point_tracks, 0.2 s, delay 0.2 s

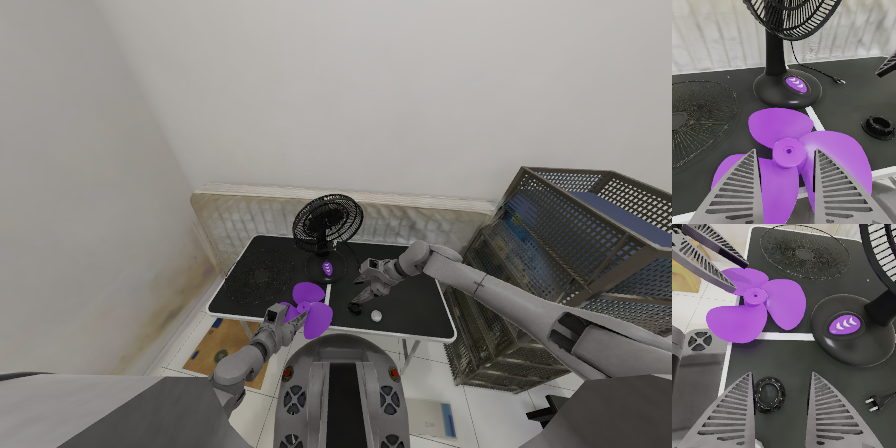R 83 274 776, -52 54 65, 13 -71 69, 70. L -154 338 742, 23 -1 97, 96 19 -22, 69. Base. Camera 811, 0 -78 -62
0: (375.9, 281.1, 0.697)
1: (355.6, 302.4, 0.744)
2: (357.0, 281.3, 0.807)
10: (280.8, 327.4, 0.625)
11: (307.1, 314.2, 0.732)
12: (286.2, 307.6, 0.752)
base: (0.000, 0.000, 0.000)

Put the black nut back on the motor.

0: (373.4, 284.5, 0.708)
1: (354.6, 306.6, 0.752)
2: (356.8, 285.9, 0.819)
10: (280.9, 327.4, 0.625)
11: (307.2, 314.2, 0.732)
12: (286.1, 307.6, 0.752)
